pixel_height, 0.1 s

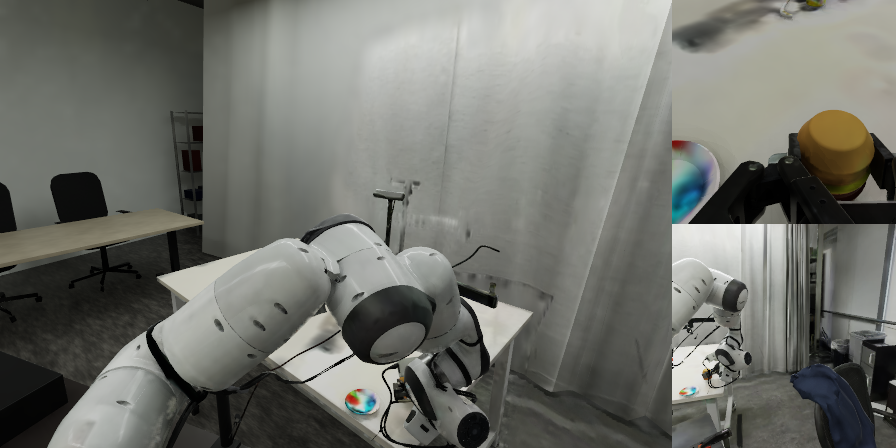R 200 673 847, -15 41 90, 98 -2 18, 49. Camera 722, 0 25 97, 100 0 0

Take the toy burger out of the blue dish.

R409385037500497502460
